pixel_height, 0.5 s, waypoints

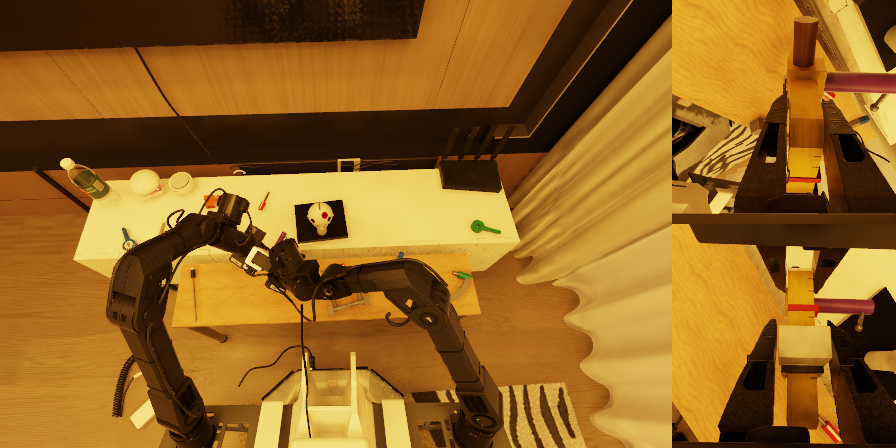R -160 794 294, -51 66 56, 49 -31 81, 28. L -199 836 334, 37 92 13, 49 -32 81, 18. Camera 982, 0 89 45, 100 0 0

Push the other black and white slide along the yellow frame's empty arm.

R270258186500500500497 L264253146500500500482
